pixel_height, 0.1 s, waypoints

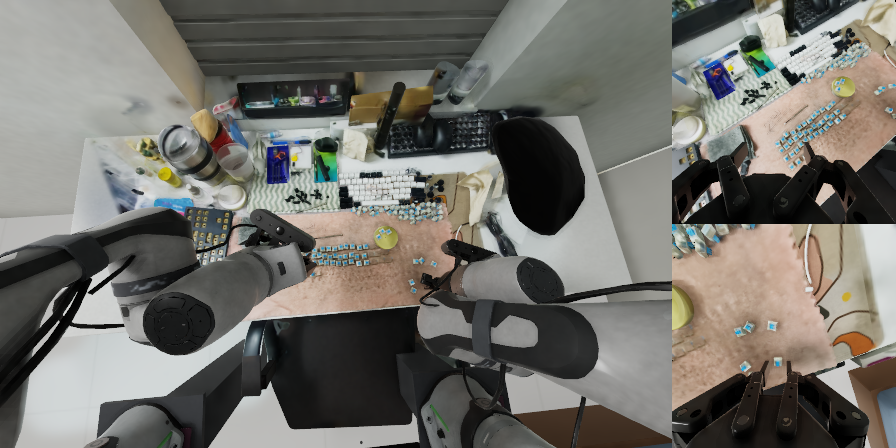R 301 690 -28, 0 100 -6, 95 -2 -32, 31. L -80 592 73, 22 91 34, 86 -1 -52, 88. Camera 714, 4 98 21, 100 -4 0

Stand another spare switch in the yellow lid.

R434287026500500500499 L293247121501502500501
